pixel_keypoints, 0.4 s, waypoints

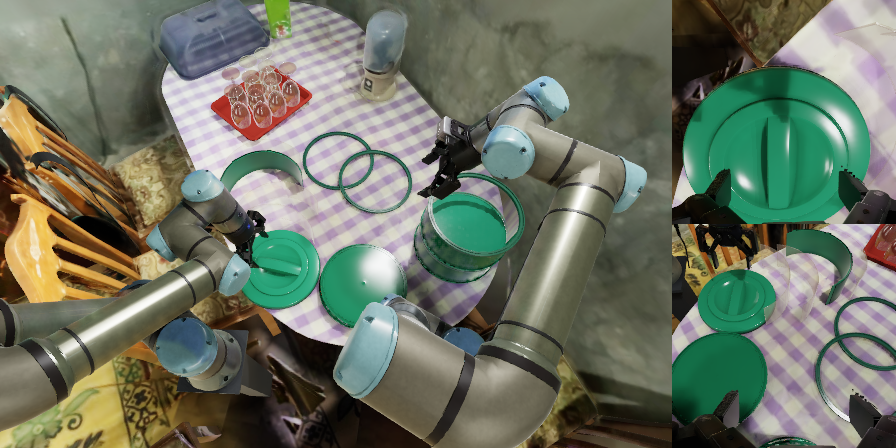R 201 -105 884, -49 33 81, 17 -87 46, 88. L -207 75 1053, 25 49 83, 23 -87 45, 87. Camera 1071, 0 -46 -89

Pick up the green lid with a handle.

R626395500585461500588405500 L412522533435531524426571535
